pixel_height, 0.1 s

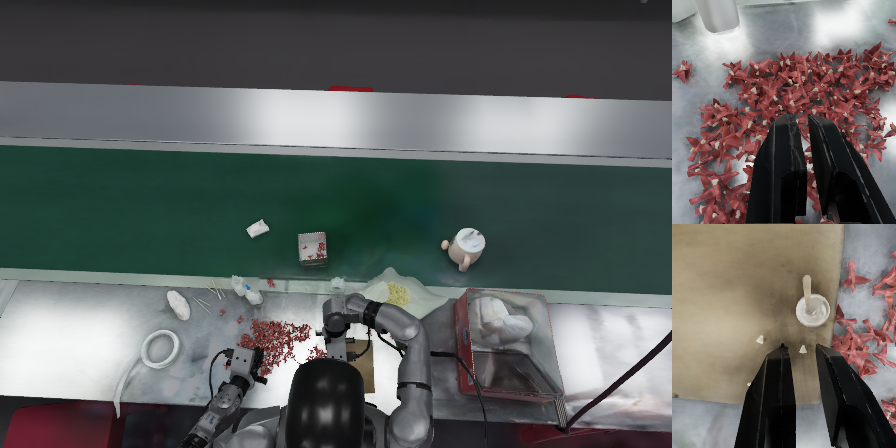R -7 1002 169, -2 93 -35, -100 -5 -7, 15. L -206 984 168, 26 54 80, 96 -5 -27, 8. Camera 1030, 0 87 49, 100 0 0

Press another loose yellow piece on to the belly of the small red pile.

R334351027501500500494 L260351046
